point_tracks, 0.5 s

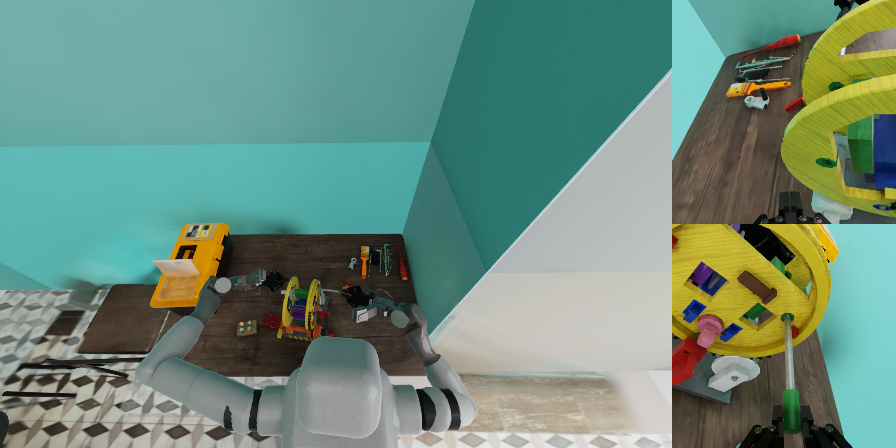R 37 290 1064, -80 -14 58, 9 -99 -11, 14. L -218 247 1115, 88 4 48, 15 92 -36, 0. Camera 1192, -1 -64 -77
0: (369.9, 302.0, 0.995)
1: (344.3, 296.8, 1.066)
2: (345.1, 289.1, 1.063)
10: (258.7, 281.8, 1.058)
11: (286.8, 282.3, 1.111)
12: (286.4, 277.8, 1.119)

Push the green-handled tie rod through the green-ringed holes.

0: (365.9, 301.6, 0.997)
1: (340.8, 294.7, 1.067)
2: (341.3, 290.2, 1.065)
10: (258.7, 281.8, 1.058)
11: (286.8, 282.3, 1.111)
12: (286.4, 277.7, 1.119)
